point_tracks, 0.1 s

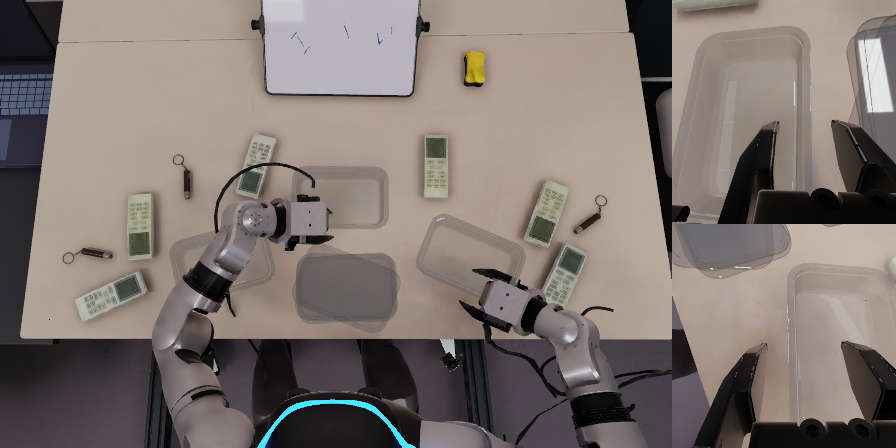R 223 106 771, -59 -25 77, 40 -92 1, 49. L -13 1 809, 72 4 69, 0 100 -6, 36. Camera 846, -2 -21 -98
0: (539.0, 317.6, 0.679)
1: (463.5, 307.8, 0.771)
2: (480.0, 269.2, 0.772)
10: (271.5, 221.7, 0.726)
11: (328.4, 241.1, 0.807)
12: (328.2, 208.5, 0.811)

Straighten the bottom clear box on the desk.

0: (539.0, 317.6, 0.679)
1: (463.4, 308.1, 0.771)
2: (480.0, 269.0, 0.772)
10: (276.6, 218.1, 0.724)
11: (332.7, 238.4, 0.806)
12: (333.3, 206.2, 0.808)
